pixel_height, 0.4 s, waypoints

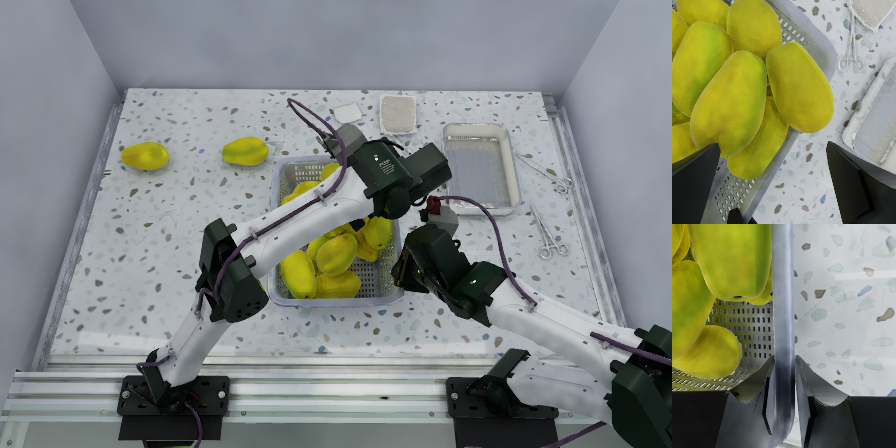R 129 865 380, -26 71 65, 94 33 1, 14. L 71 755 485, -19 70 69, 78 -32 54, 85. Camera 962, 0 87 49, 100 0 0

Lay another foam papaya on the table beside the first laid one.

R400269096500500500486 L352203177474548530501
